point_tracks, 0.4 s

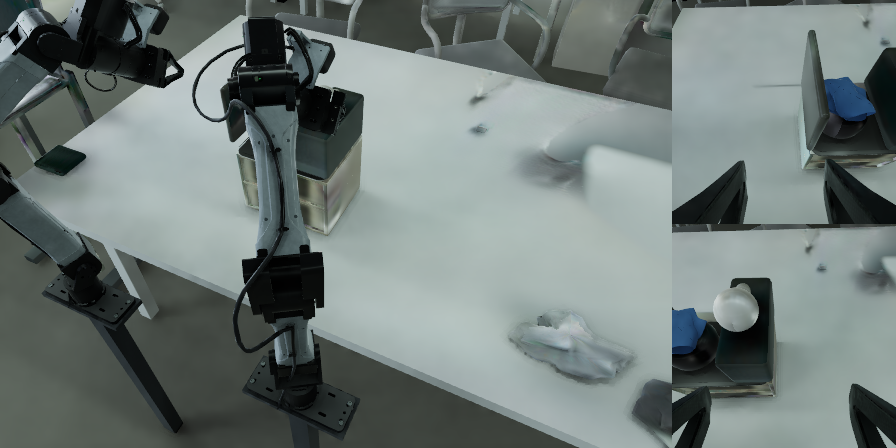R -32 -202 836, 36 -14 92, 90 33 -30, 88. L -322 -297 926, 36 -15 92, 90 32 -30, 49. Camera 906, 0 -68 -74
0: (285.5, 100.4, 0.726)
1: (290.1, 99.0, 0.852)
2: (345.5, 115.0, 0.820)
10: (118.3, 57.8, 0.815)
11: (181.5, 72.4, 0.915)
12: (152.7, 64.1, 0.936)

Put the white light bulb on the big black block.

0: (285.5, 100.4, 0.727)
1: (289.8, 99.2, 0.854)
2: (345.6, 115.2, 0.822)
10: (118.2, 57.9, 0.815)
11: (181.5, 72.4, 0.915)
12: (152.4, 64.0, 0.936)
